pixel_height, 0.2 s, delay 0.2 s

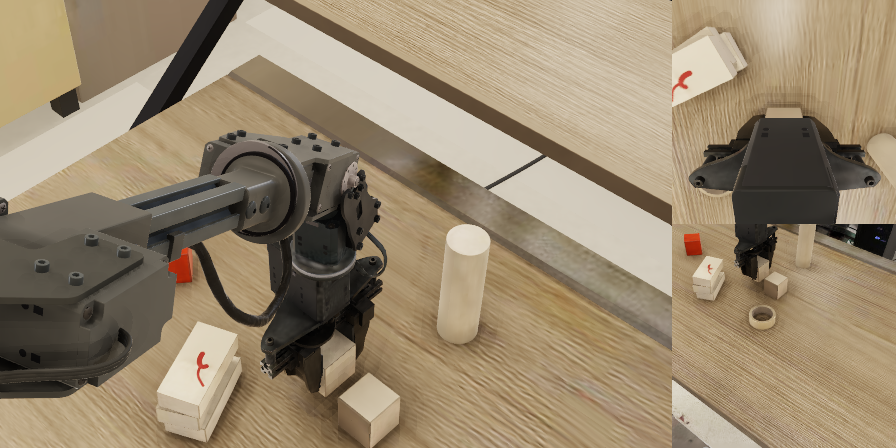R -7 544 429, 0 100 1, 69 -1 72, 29. Camera 576, 0 70 71, 100 0 0

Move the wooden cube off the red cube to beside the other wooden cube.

R323370019498501501490
